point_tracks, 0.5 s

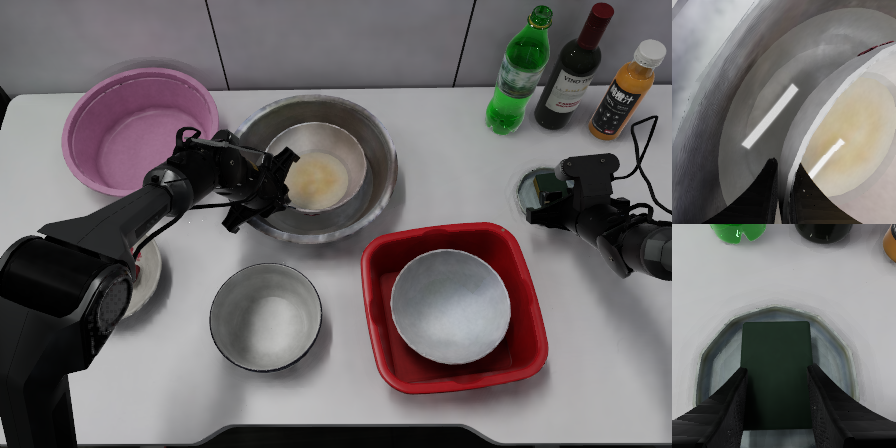R 344 -42 929, -7 -31 95, 99 -11 4, 34. L -86 -37 918, 31 16 94, 65 -75 -9, 6. Camera 846, -2 -45 -89
0: (594.2, 220.3, 0.815)
1: (540.1, 198.7, 0.928)
2: (574.2, 195.0, 0.930)
10: (244.5, 182.3, 0.805)
11: (285.5, 193.5, 0.917)
12: (274.5, 206.4, 0.919)

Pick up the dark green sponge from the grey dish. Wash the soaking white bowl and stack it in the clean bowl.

0: (608.4, 210.6, 0.717)
1: (565.2, 184.9, 0.831)
2: (578.8, 188.2, 0.832)
10: (210.2, 132.4, 0.704)
11: (258.7, 153.3, 0.816)
12: (249.6, 164.7, 0.817)
